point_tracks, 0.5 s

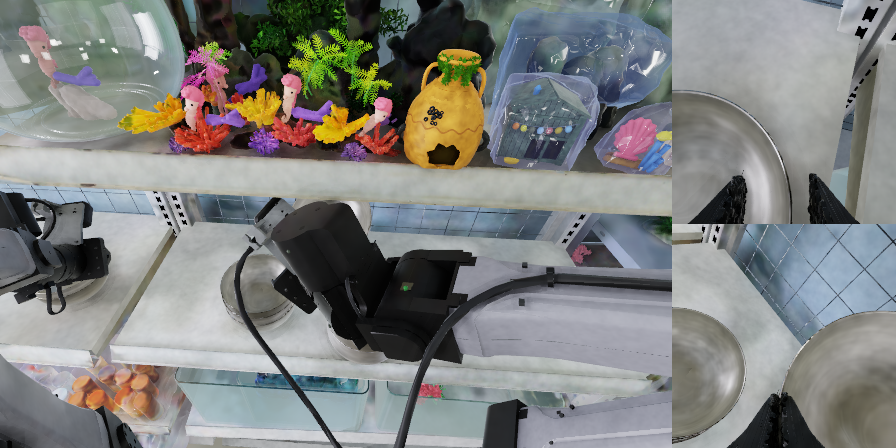R -52 33 483, -38 -24 89, 67 -74 9, 4. L -441 62 623, -18 2 98, 97 -14 18, 34. Camera 555, 2 -73 -68
0: (330.6, 279.9, 0.376)
1: (293.9, 253.2, 0.482)
2: (305.3, 240.7, 0.484)
10: (54.5, 264.3, 0.505)
11: (112.2, 255.7, 0.628)
12: (80.0, 260.3, 0.618)

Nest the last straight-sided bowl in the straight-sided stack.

0: (287.7, 282.3, 0.375)
1: (255.8, 263.9, 0.479)
2: (266.3, 254.1, 0.485)
10: (54.7, 264.0, 0.505)
11: (102.5, 256.7, 0.625)
12: (90.5, 258.3, 0.622)
